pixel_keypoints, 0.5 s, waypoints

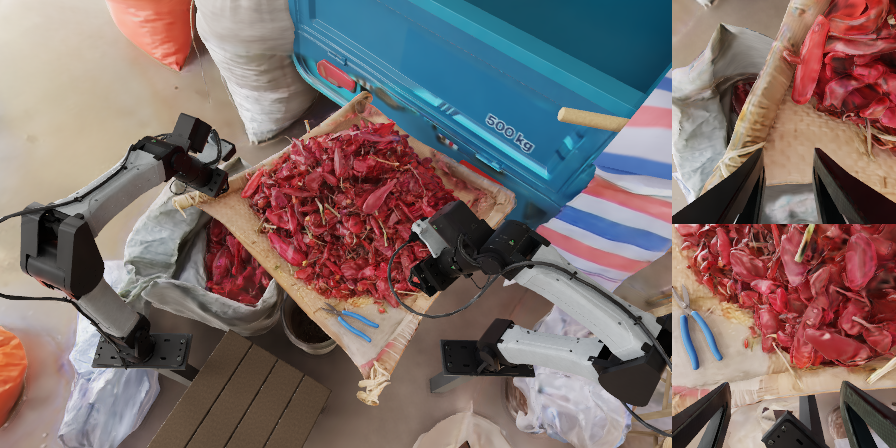R 188 99 835, -34 28 90, 75 -49 44, 77. L -291 -98 977, 17 13 98, 88 42 -21, 36. Camera 1428, 3 -50 -87

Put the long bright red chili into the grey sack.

R568608550530653529546613533 L377428548410456540391439543
